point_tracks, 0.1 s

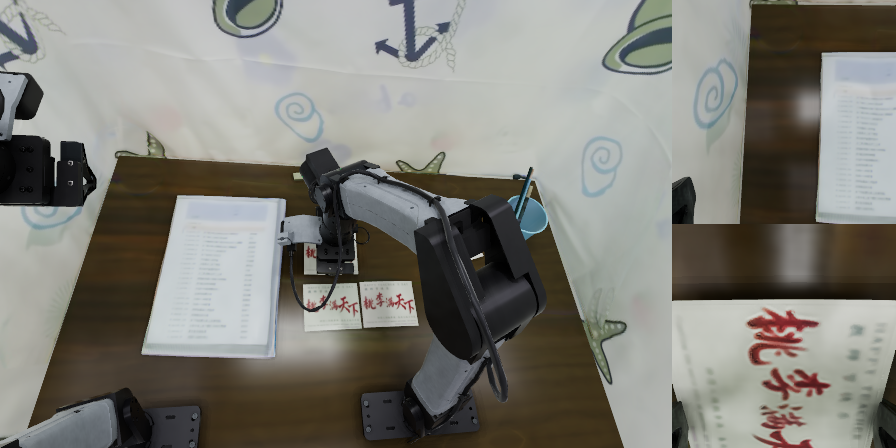R -10 54 747, -12 45 89, -3 -90 44, 89. L -344 -51 436, -15 1 99, 99 0 15, 98. Camera 706, 12 -47 -87
0: (338.2, 224.4, 0.641)
1: (331.6, 277.2, 0.723)
2: (330.0, 226.7, 0.772)
10: (-48.1, 162.5, 0.317)
11: (96.1, 181.2, 0.445)
12: (-16.1, 179.2, 0.427)

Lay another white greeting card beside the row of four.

0: (337.3, 221.7, 0.638)
1: (329.6, 272.4, 0.723)
2: (327.3, 224.6, 0.767)
10: (-48.3, 162.5, 0.317)
11: (96.0, 181.1, 0.445)
12: (-16.2, 179.1, 0.427)
